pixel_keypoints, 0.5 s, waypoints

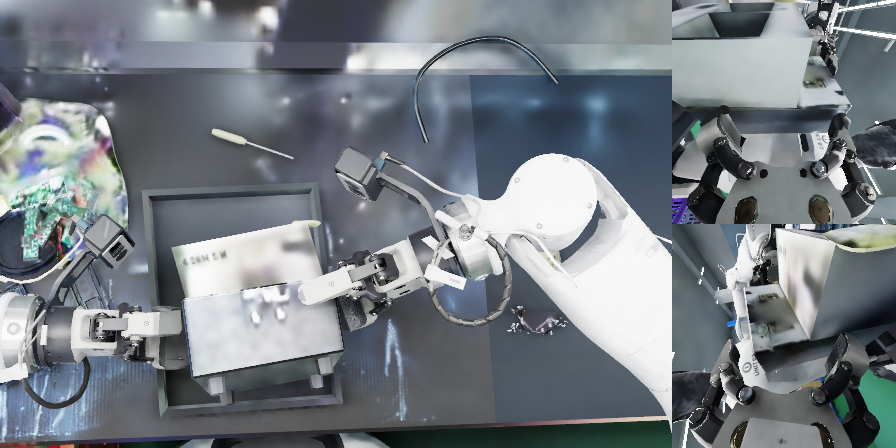R -23 80 695, -92 38 11, 20 20 96, 120. L -144 109 716, 100 0 10, 9 -30 -95, 120. Camera 958, 9 -20 -98

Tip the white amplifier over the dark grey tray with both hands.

R568540517437575512480668482 L240689510345628511370733477
